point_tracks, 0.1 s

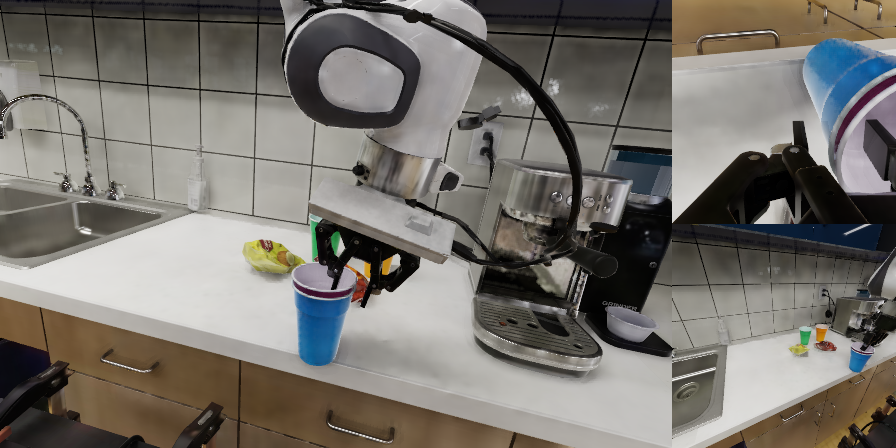R 20 94 457, -24 84 48, -93 -35 14, 41. Camera 329, 10 -95 -28
0: (376.6, 218.6, 0.399)
1: (370.8, 299.9, 0.453)
2: (330.3, 283.4, 0.461)

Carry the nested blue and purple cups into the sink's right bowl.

0: (376.6, 220.4, 0.406)
1: (370.8, 300.5, 0.459)
2: (331.2, 284.5, 0.467)
